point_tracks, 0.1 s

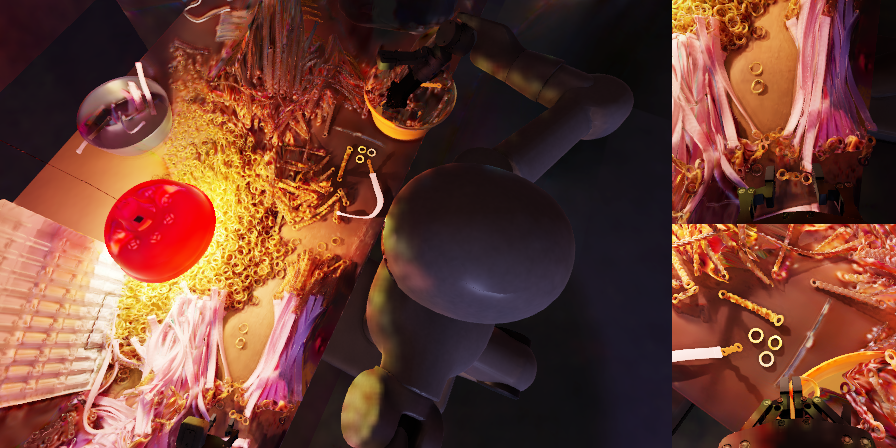R 153 -359 1004, -55 38 74, -19 -93 33, 3. L -253 441 724, 11 -25 96, 98 18 -7, 35. Camera 1014, 0 -34 -94
0: (415.2, 78.4, 0.915)
1: (387.3, 109.2, 1.000)
2: (385.5, 103.2, 1.007)
10: (191.5, 479.1, 0.608)
11: (232.8, 427.6, 0.722)
12: (208.8, 421.9, 0.725)

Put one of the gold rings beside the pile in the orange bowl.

0: (422.7, 71.9, 0.926)
1: (394.2, 102.0, 1.013)
2: (392.9, 96.7, 1.019)
10: (191.6, 479.1, 0.608)
11: (233.0, 427.6, 0.722)
12: (208.9, 421.9, 0.726)
